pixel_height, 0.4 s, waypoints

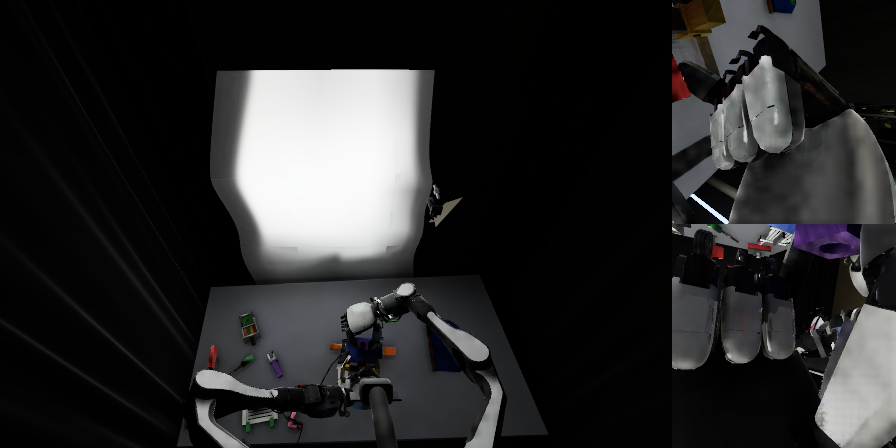R 73 1063 479, -5 77 -63, 100 0 -7, 34, tips 30 105 75, 33 45 81, 25 75 10, 40 75 -2, 55 74 -17. L 67 1104 384, 2 97 25, 100 0 -9, 13, tips 35 -93 67, 34 -52 69, 16 -73 11, 31 -72 -4, 44 -72 -18. Camera 1193, -1 71 71, 100 2 0

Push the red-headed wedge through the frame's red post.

R362345130499499500466i500500500 L362377088501499500487t500500500
